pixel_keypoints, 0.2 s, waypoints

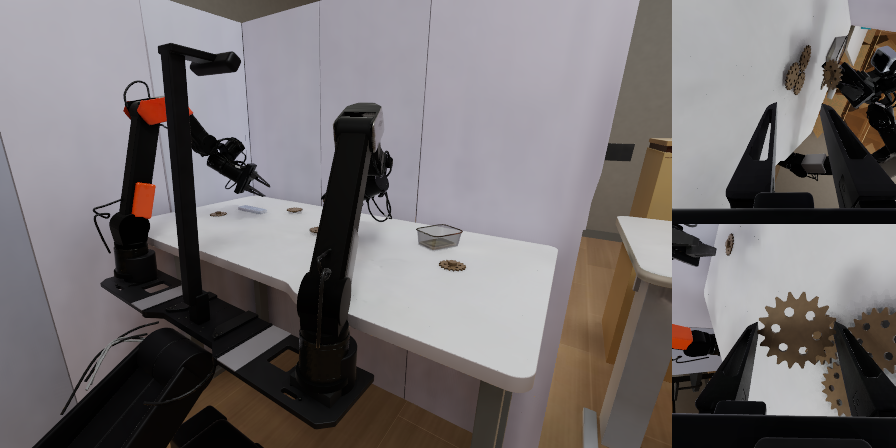R -16 -56 969, -66 27 70, 63 71 32, 60. L -233 -111 1071, 86 51 -1, 49 -83 -26, 33. Camera 306, 0 -96 -28

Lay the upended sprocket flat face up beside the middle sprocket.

R530449497494467492510486492 L389415504423440515412461521
